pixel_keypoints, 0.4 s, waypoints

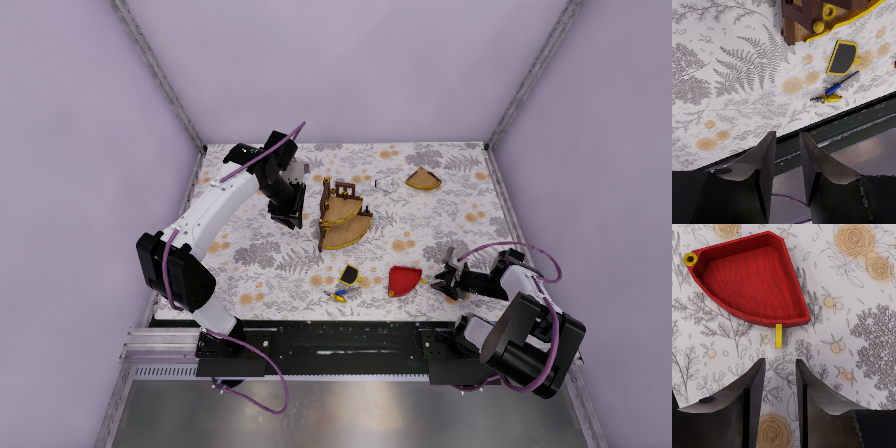R 290 164 839, -74 -8 67, 47 -77 43, 25. L -106 -1 771, 31 37 87, 92 9 -37, 20. Camera 858, -2 -51 -86

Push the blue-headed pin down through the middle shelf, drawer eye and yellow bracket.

R642599500596597496602573501 L455489543475520542466512538
